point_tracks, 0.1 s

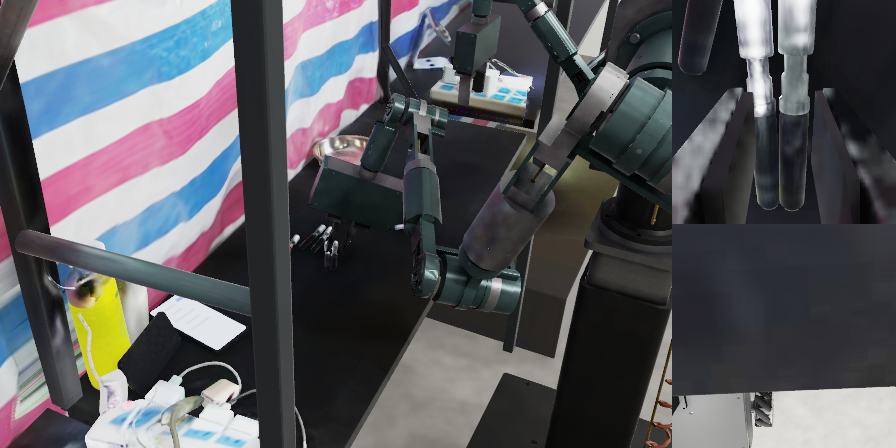R 293 -286 1710, -2 85 53, 48 -46 75, 80. L 1 37 1403, -33 78 53, 94 30 15, 17. Camera 816, 1 -84 -54
0: (477.8, 38.5, 1.646)
1: (462.9, 100.0, 1.672)
2: (479.1, 84.7, 1.747)
10: (360.0, 190.6, 1.340)
11: (346.5, 247.9, 1.406)
12: (326.9, 241.8, 1.401)

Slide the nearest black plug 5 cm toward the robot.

0: (477.8, 38.5, 1.646)
1: (462.9, 100.0, 1.672)
2: (479.1, 84.8, 1.747)
10: (361.4, 191.4, 1.341)
11: (347.0, 248.8, 1.406)
12: (328.5, 243.0, 1.401)
